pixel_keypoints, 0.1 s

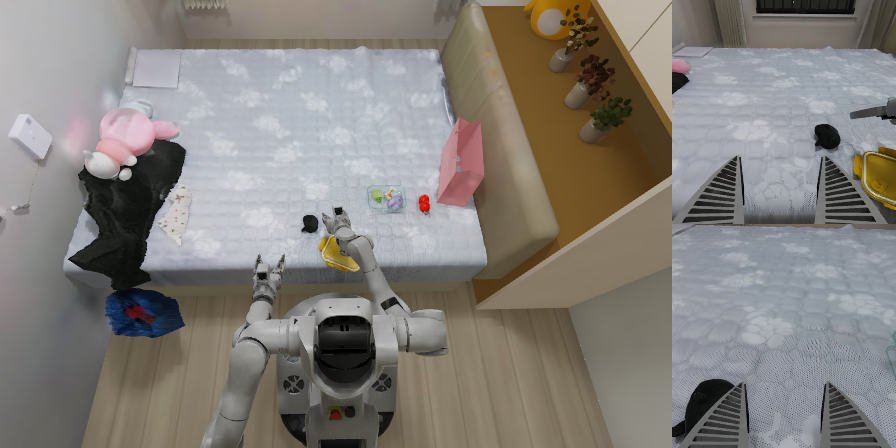R -12 -47 1601, -16 -34 93, 98 -17 11, 82. L -253 132 1377, -3 -54 84, 100 -2 3, 86. Camera 1501, 2 -46 -89

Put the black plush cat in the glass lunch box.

R496500498478493495502483499 L432581500452551500422551501
